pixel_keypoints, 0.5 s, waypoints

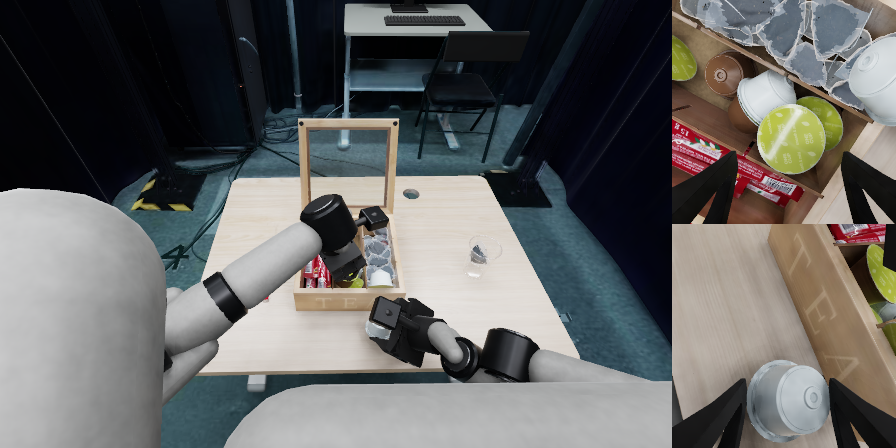R 85 197 642, -62 11 78, 35 -85 39, 52. L 16 81 682, 23 53 82, 46 68 -57, 66. Base. Camera 653, 0 -70 -72

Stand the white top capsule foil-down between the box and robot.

R591673528538684529547635523 L492515501519584498497534503
